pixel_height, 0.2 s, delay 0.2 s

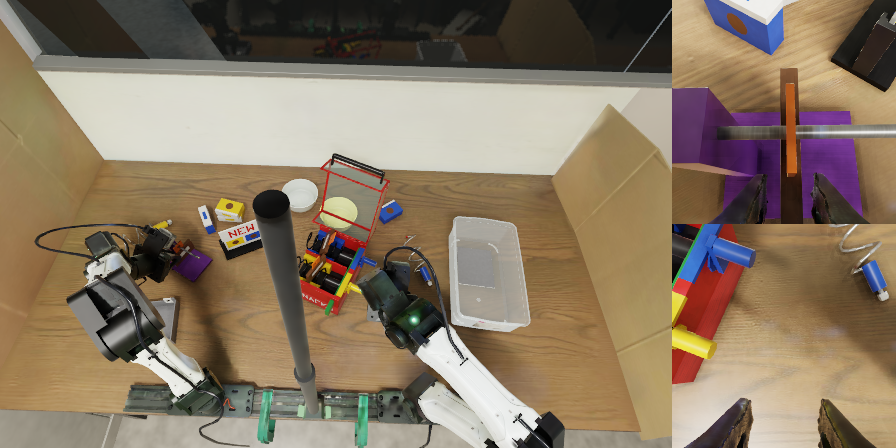R 140 821 319, 7 82 56, 99 -1 -10, 33. L -436 923 476, 34 71 61, 87 1 -50, 23. Camera 1008, 2 84 54, 100 -2 0

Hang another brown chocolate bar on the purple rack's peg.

R389298187500500500501 L163262111498500500501
